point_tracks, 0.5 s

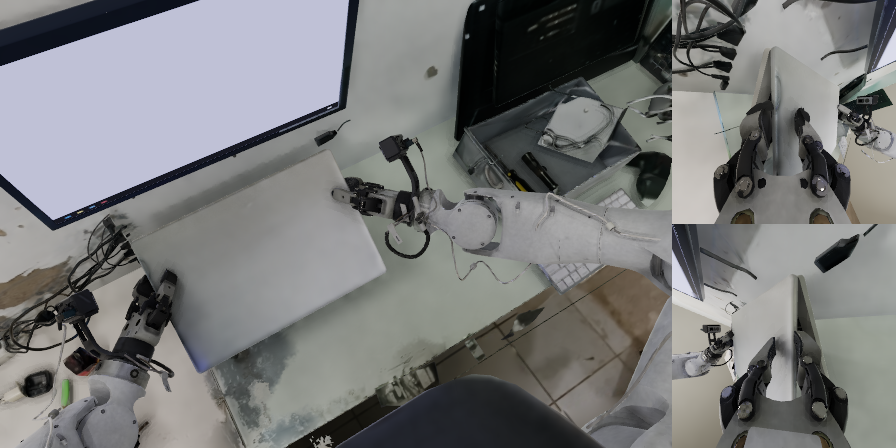R 6 -58 853, -92 -23 31, 37 -24 90, 23. L -289 96 777, 15 -80 58, 71 -32 -62, 27. Camera 914, 0 -44 -90
0: (402.0, 206.6, 0.815)
1: (334.9, 194.5, 0.834)
2: (343.3, 190.4, 0.872)
10: (134.8, 349.1, 0.707)
11: (170.6, 277.4, 0.762)
12: (157.3, 284.2, 0.791)

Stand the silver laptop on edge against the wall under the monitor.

0: (397.2, 203.0, 0.814)
1: (332.2, 187.1, 0.836)
2: (335.9, 184.6, 0.854)
10: (132.1, 343.3, 0.709)
11: (162.9, 272.4, 0.766)
12: (156.9, 274.7, 0.779)
